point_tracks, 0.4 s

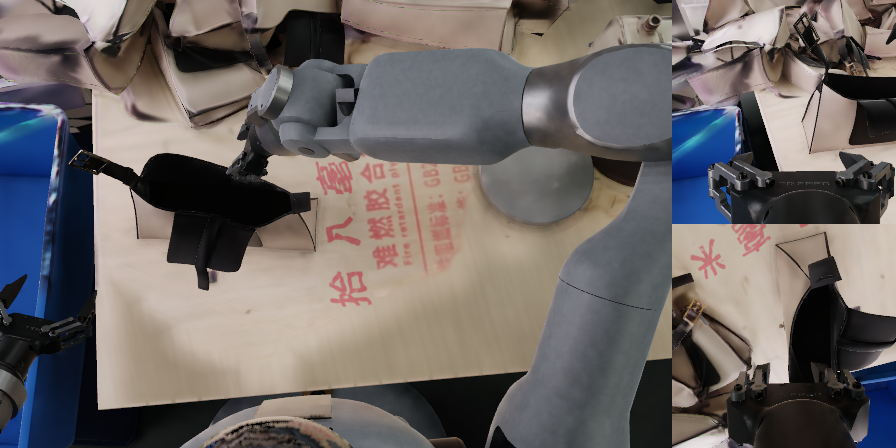R -140 -97 1118, -41 11 91, -25 94 -23, 50. L -386 82 1113, 18 -62 76, 98 21 -6, 102. Camera 1264, 0 -23 -97
0: (264.8, 137.9, 1.009)
1: (243.7, 132.5, 1.126)
2: (229.8, 178.5, 1.110)
10: (20.7, 345.1, 1.022)
11: (103.2, 291.3, 1.110)
12: (20.3, 273.1, 1.117)

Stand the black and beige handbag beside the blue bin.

0: (267.3, 136.8, 1.004)
1: (246.1, 131.2, 1.121)
2: (231.9, 177.7, 1.105)
